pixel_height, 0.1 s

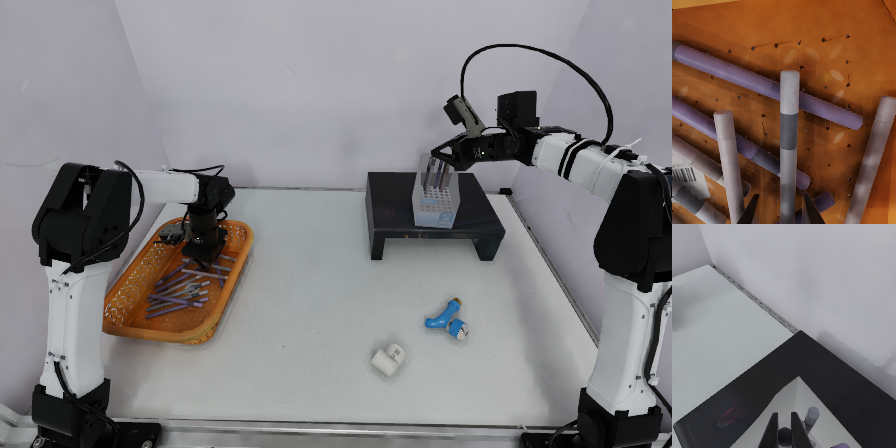R 243 397 714, -68 43 60, 67 2 74, 7. L -315 643 576, -16 99 3, 24 2 97, 25. Camera 668, 1 66 75, 100 -1 0

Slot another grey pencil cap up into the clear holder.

R437151274501500500493 L208264025500500500497
